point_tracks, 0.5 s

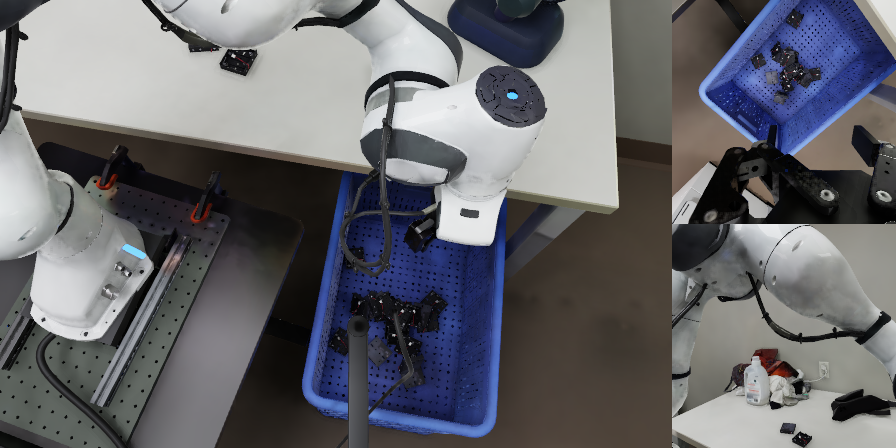R 165 13 772, 0 39 92, 82 -52 22, 79. Camera 831, 0 -39 -92
0: (458.1, 199.5, 0.661)
1: (416.1, 249.2, 0.761)
2: (464.6, 216.2, 0.782)

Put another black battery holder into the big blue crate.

0: (456.9, 198.1, 0.661)
1: (414.9, 248.2, 0.761)
2: (463.0, 215.2, 0.783)
